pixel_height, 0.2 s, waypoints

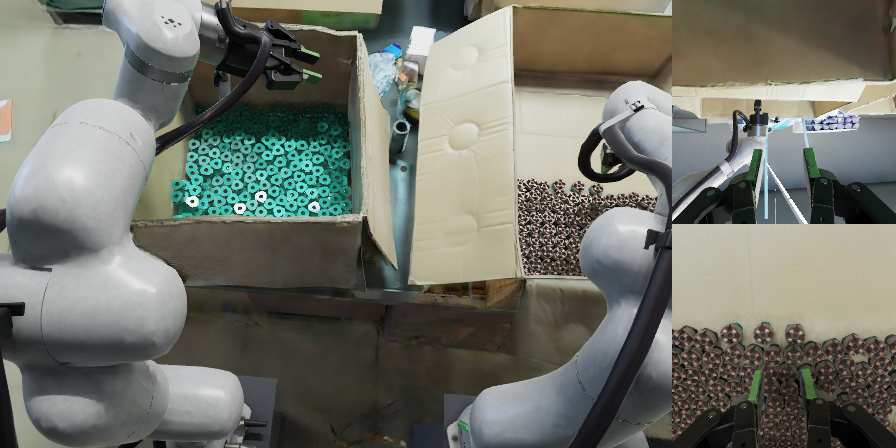R 643 991 548, -2 100 4, 100 2 -7, 37. L -35 728 608, 85 52 8, -10 1 99, 41. Camera 1163, 1 92 38, 100 -1 0

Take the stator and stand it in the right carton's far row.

R616173179495502498499 L312068435500500500499
